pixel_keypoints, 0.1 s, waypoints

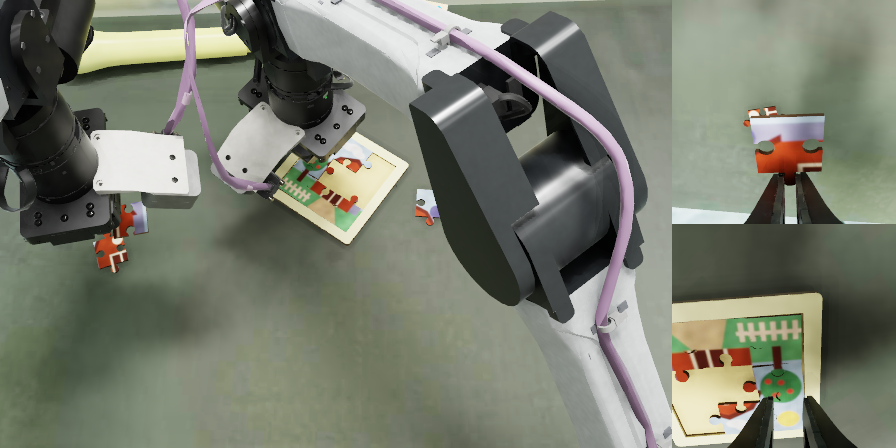R -30 -78 775, 1 37 93, -78 -58 24, 14. L -202 -4 657, 3 42 91, 18 89 -41, 5. Camera 718, -3 -40 -92

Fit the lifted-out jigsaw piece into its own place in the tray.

R485280480498394483471356485 L213386501265508502264477499
